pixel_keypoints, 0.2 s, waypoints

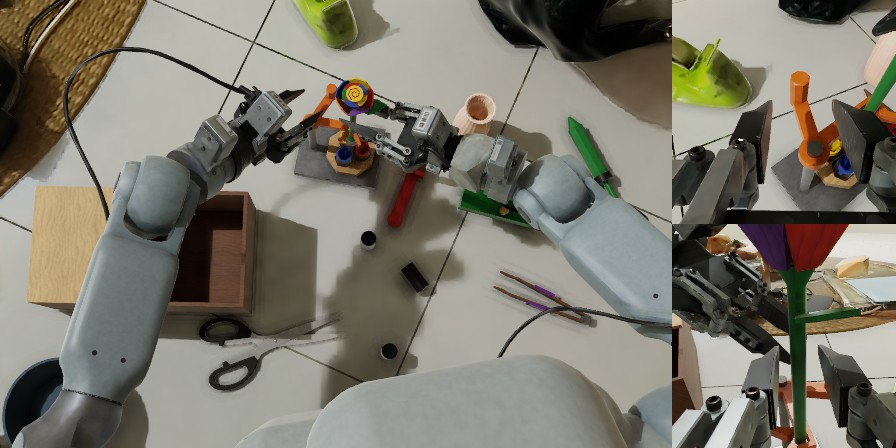R 20 -153 1248, -89 -38 25, 43 -89 15, 27. L -38 -170 1280, 61 -46 65, 68 73 -11, 39. Camera 1435, 0 -17 -99

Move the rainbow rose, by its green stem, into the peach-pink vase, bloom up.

R594382500511344502518325499 L430362514497332513473292513
